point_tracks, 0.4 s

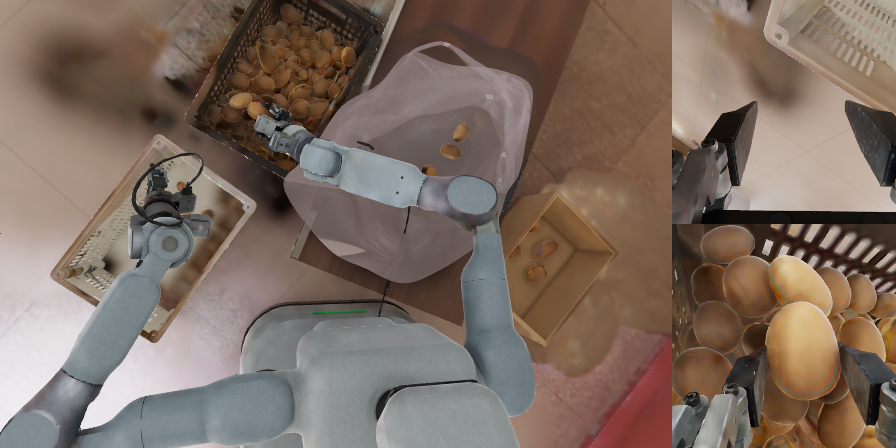R -209 -306 1191, -58 -54 61, 42 -84 -35, 46. L -424 -108 999, -42 -49 77, -28 87 41, 56. Camera 1468, 15 1 -99
0: (282.1, 130.2, 1.118)
1: (255.8, 123.4, 1.202)
2: (264.3, 101.1, 1.179)
10: (157.1, 200.5, 0.908)
11: (150.1, 191.8, 1.015)
12: (153.7, 161.7, 0.984)

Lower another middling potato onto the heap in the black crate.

0: (280.1, 131.7, 1.135)
1: (257.3, 117.5, 1.212)
2: (259.9, 110.7, 1.205)
10: (157.0, 200.5, 0.908)
11: (150.0, 192.0, 1.015)
12: (153.7, 161.6, 0.984)
